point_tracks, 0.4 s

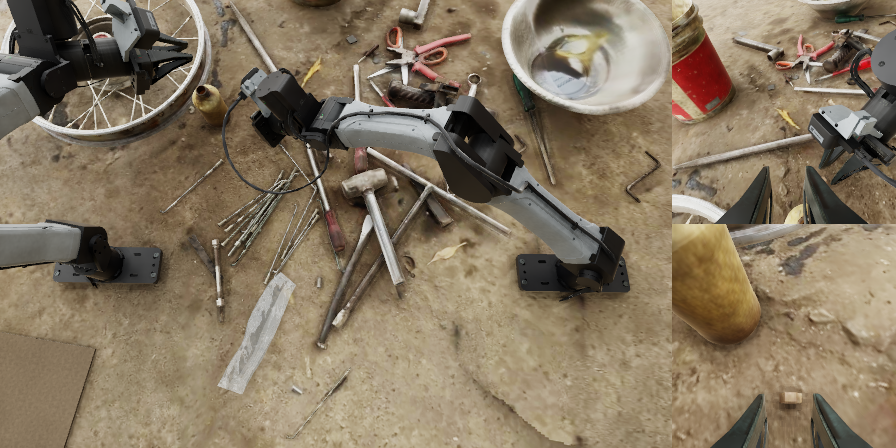R -163 -232 853, -62 -29 73, 61 -76 22, 28. L -258 -287 670, 81 -31 50, 39 92 -7, 21. Camera 767, -1 -29 -96
0: (289.9, 120.6, 0.766)
1: (252.0, 122.6, 0.847)
2: (266.7, 107.0, 0.858)
10: (102.0, 58.9, 0.611)
11: (185.8, 62.5, 0.669)
12: (176.8, 40.5, 0.672)

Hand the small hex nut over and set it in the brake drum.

0: (289.0, 121.2, 0.778)
1: (251.6, 123.3, 0.860)
2: (265.9, 108.0, 0.870)
10: (102.1, 59.0, 0.611)
11: (185.9, 62.7, 0.669)
12: (176.9, 40.4, 0.672)
